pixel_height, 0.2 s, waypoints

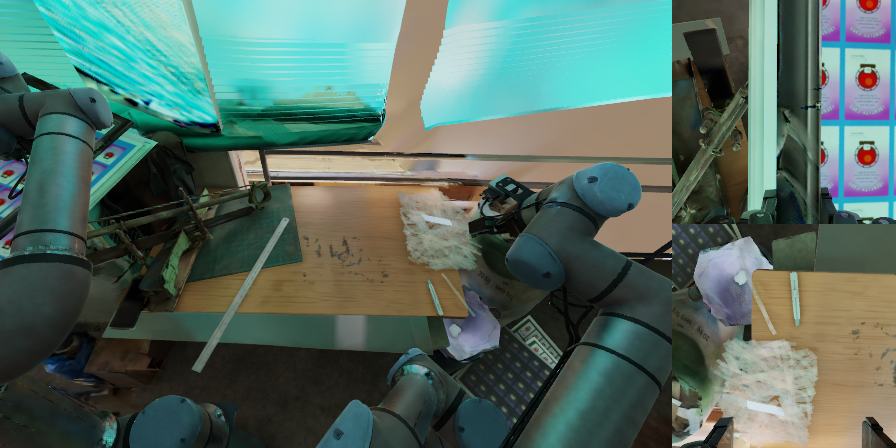R 382 540 445, 1 88 47, -100 1 -1, 87. L -698 516 606, -26 95 17, -92 -29 25, 32. Camera 959, 2 76 65, 100 -2 0

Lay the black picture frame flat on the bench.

R491233419 L077174440499499499468
